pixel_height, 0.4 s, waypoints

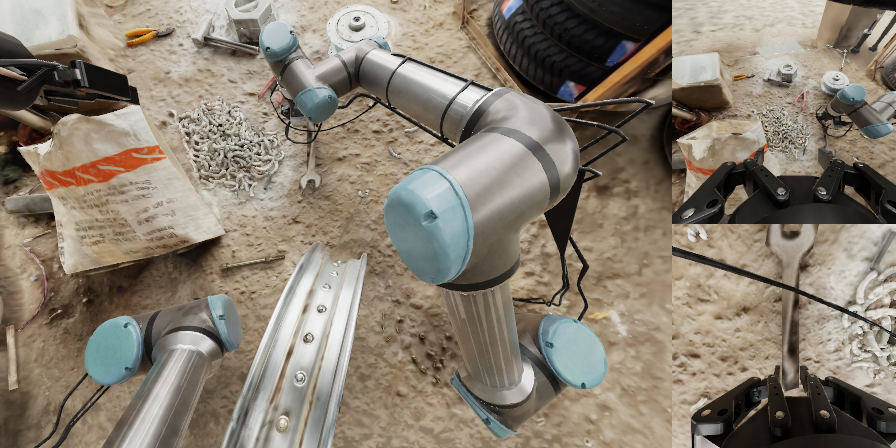R -97 692 524, 8 99 14, -100 8 -1, 34. L -344 308 280, 1 87 50, 100 -1 1, 88. Camera 734, -3 96 27, 100 3 0

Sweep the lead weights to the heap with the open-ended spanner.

R325105046501407501466
